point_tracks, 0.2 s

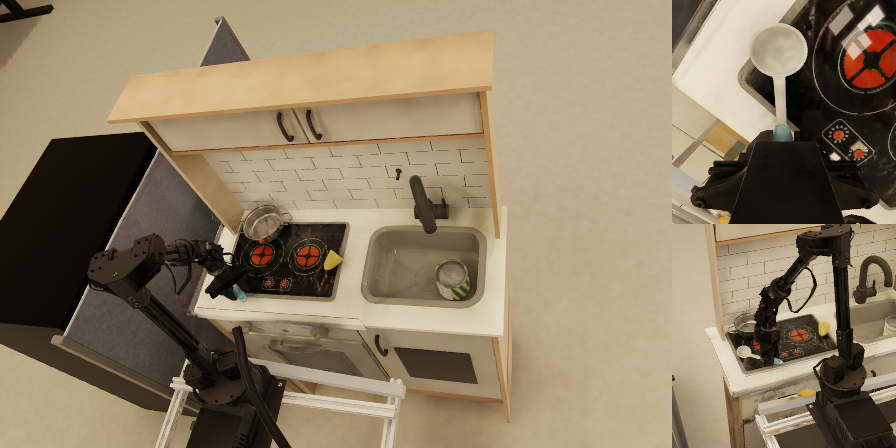R -210 141 1103, 30 56 77, 82 -57 10, 18. Camera 916, -30 -55 -78
0: (210.3, 261.6, 1.010)
1: (230.0, 295.2, 1.101)
2: (245.1, 284.7, 1.105)

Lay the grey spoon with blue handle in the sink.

0: (209.3, 261.1, 1.007)
1: (233.4, 290.7, 1.101)
2: (241.1, 285.1, 1.102)
